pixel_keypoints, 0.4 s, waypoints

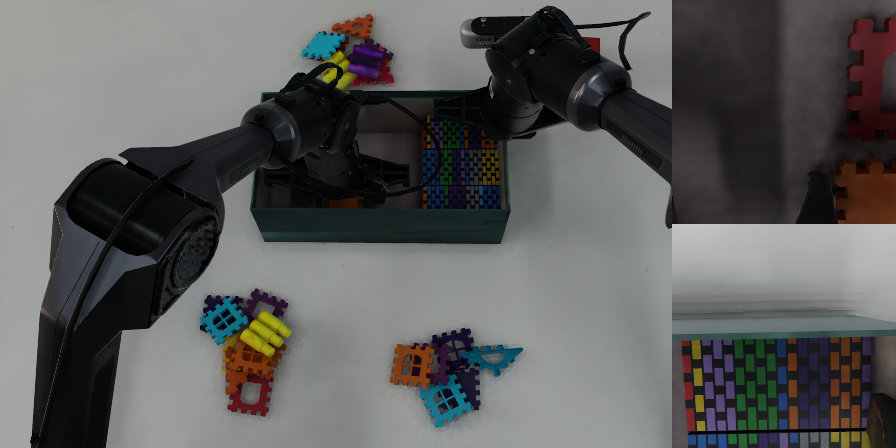R 195 -111 884, 9 17 98, 100 1 -10, 2. L 9 -30 930, 11 34 93, 99 0 -11, 57. Camera 856, -8 -40 -91

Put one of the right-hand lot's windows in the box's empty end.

R680306500658358500673358500 L494339389541421401468424401
